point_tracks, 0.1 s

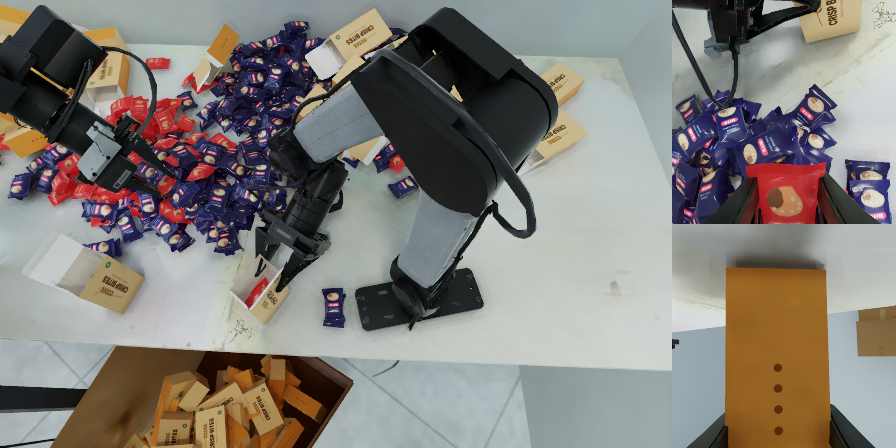R -99 79 550, -49 86 13, 82 51 -25, 40. L -252 -61 526, 64 51 58, -59 80 -6, 29. Camera 599, -1 -44 -90
0: (308.8, 207.3, 0.534)
1: (255.7, 265.1, 0.557)
2: (286.5, 286.7, 0.542)
10: (76.2, 127.5, 0.457)
11: (152.6, 195.7, 0.524)
12: (173.3, 169.0, 0.527)

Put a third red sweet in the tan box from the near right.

0: (308.8, 207.4, 0.534)
1: (256.1, 265.5, 0.557)
2: (286.0, 286.5, 0.542)
10: (86.4, 134.3, 0.443)
11: (168.6, 201.4, 0.483)
12: (185.0, 177.8, 0.487)
